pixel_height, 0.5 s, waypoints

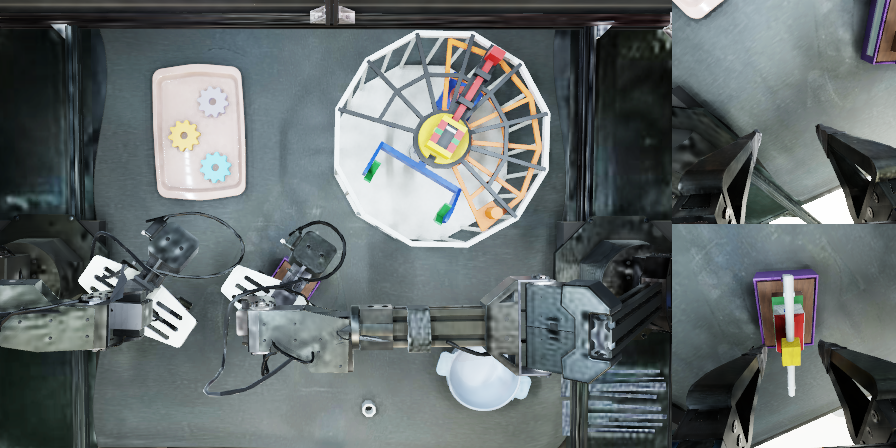R -74 783 -138, 1 100 -2, 83 -2 -55, 43. L -249 755 -122, -1 100 1, 83 1 -56, 49. Camera 897, 1 100 -3, 100 -1 0

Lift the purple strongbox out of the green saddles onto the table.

R290306122500499501501 L159293142500500500499
